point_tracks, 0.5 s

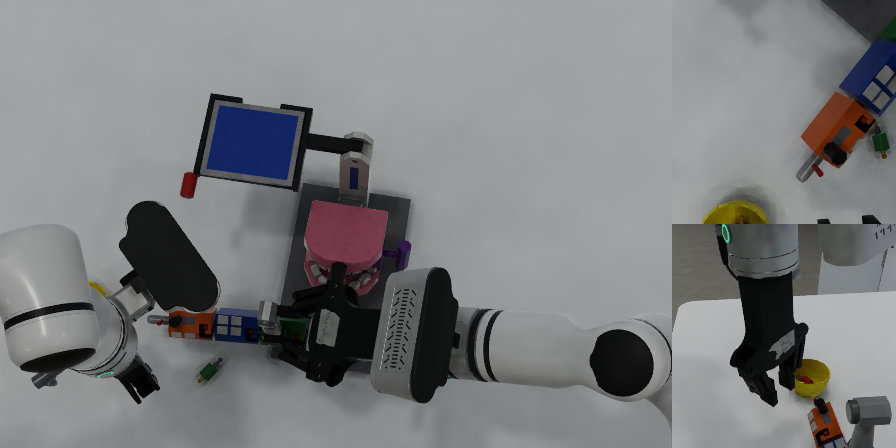R -49 93 932, -81 -2 58, 21 -94 27, 16. L -193 128 972, -4 23 97, 60 78 -16, 18. Camera 1029, 0 -33 -94
0: (393.9, 337.0, 0.862)
1: (277.5, 345.5, 0.927)
2: (286.3, 307.5, 0.936)
10: (109.4, 345.3, 0.856)
11: (143.3, 375.8, 0.969)
12: (120.5, 343.3, 0.975)

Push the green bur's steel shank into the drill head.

0: (394.0, 336.7, 0.862)
1: (279.6, 336.9, 0.929)
2: (284.5, 315.6, 0.934)
10: (154.3, 376.0, 0.859)
11: (189.3, 392.6, 0.976)
12: (160.0, 359.2, 0.980)
